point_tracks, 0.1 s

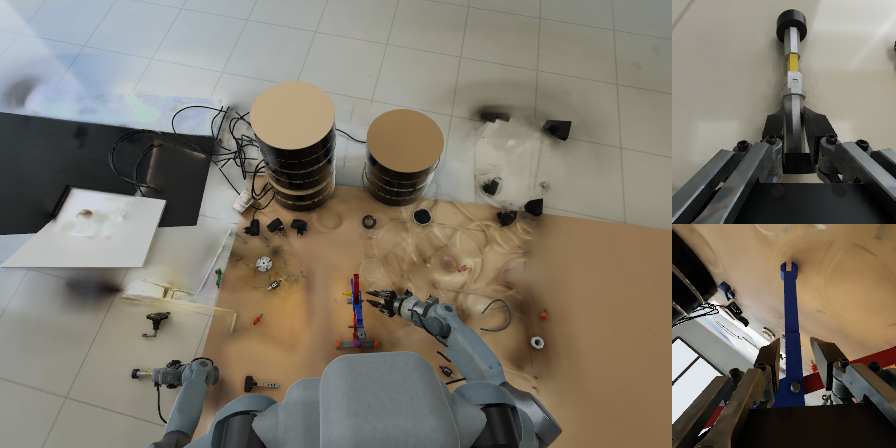R 119 265 1393, -73 -11 68, 9 97 25, 31. L -633 547 1401, -68 24 69, -2 -95 31, 17. Camera 1517, 0 -40 -92
0: (396.2, 305.0, 1.312)
1: (368.3, 290.4, 1.387)
2: (369.2, 303.1, 1.399)
10: (176.1, 374.3, 1.318)
11: (163.7, 367.8, 1.407)
12: (162.6, 378.6, 1.395)

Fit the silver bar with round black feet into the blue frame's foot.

0: (392.0, 303.8, 1.321)
1: (364.6, 289.1, 1.396)
2: (365.3, 301.7, 1.408)
10: (176.2, 374.3, 1.318)
11: (163.5, 370.3, 1.404)
12: (162.9, 376.1, 1.398)
